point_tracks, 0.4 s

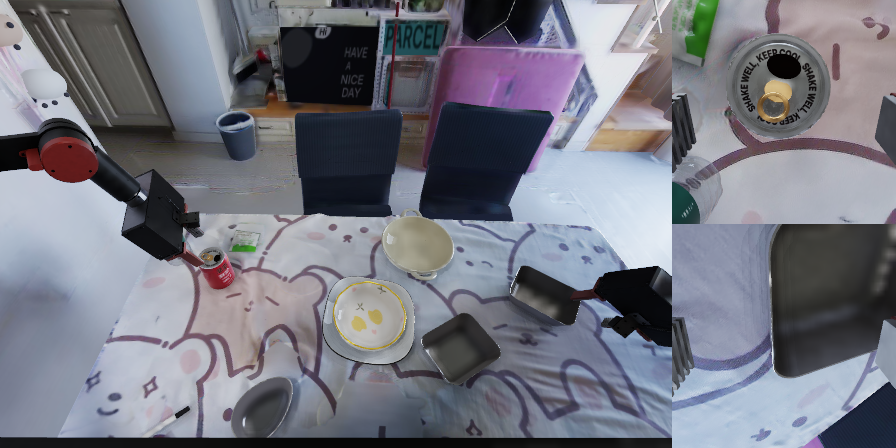R 510 168 632, -16 27 95, -73 -68 7, 70. L -290 47 665, 29 56 78, 26 73 -63, 70. Base. Head 0 49. Camera 671, 0 -66 -75
0: (662.6, 308.0, 0.518)
1: (612.1, 325.1, 0.629)
2: (576.3, 293.5, 0.635)
10: (154.5, 212.3, 0.572)
11: (196.3, 264.0, 0.637)
12: (196.8, 230.3, 0.693)
base: (0.000, 0.000, 0.000)
head: (0.000, 0.849)

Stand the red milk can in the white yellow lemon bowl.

0: (662.5, 307.9, 0.518)
1: (612.1, 325.1, 0.629)
2: (576.2, 293.5, 0.635)
10: (157.7, 216.9, 0.585)
11: (198.3, 266.9, 0.650)
12: (198.5, 233.8, 0.706)
